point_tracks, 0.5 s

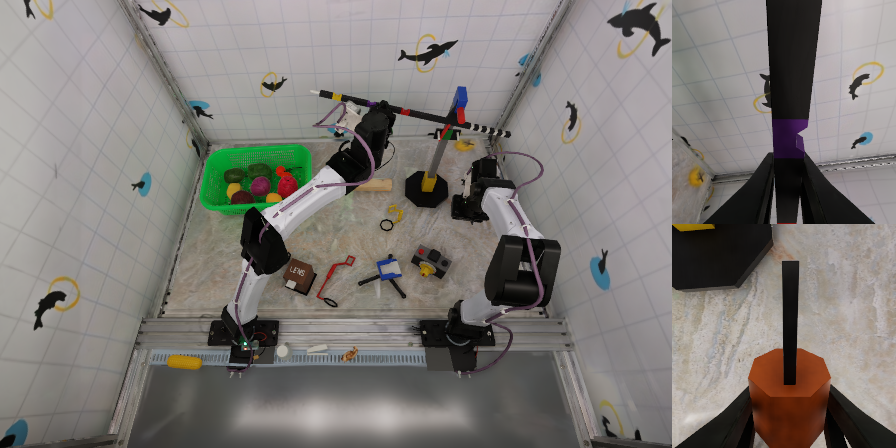R 386 -29 970, 8 20 98, 98 14 -11, 36. L 122 -302 813, 24 -83 50, 16 -48 -87, 14. Camera 945, -4 -50 -87
0: (475.1, 204.4, 0.853)
1: (452.0, 213.3, 0.973)
2: (470.7, 215.7, 0.967)
10: (374.6, 139.3, 0.753)
11: (385.0, 101.6, 0.798)
12: (381.3, 112.1, 0.828)

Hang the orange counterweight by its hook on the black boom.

0: (486.1, 199.9, 0.805)
1: (463.8, 191.6, 0.923)
2: (480.8, 193.4, 0.918)
10: (374.6, 139.3, 0.753)
11: (384.2, 103.8, 0.804)
12: (382.0, 109.9, 0.821)
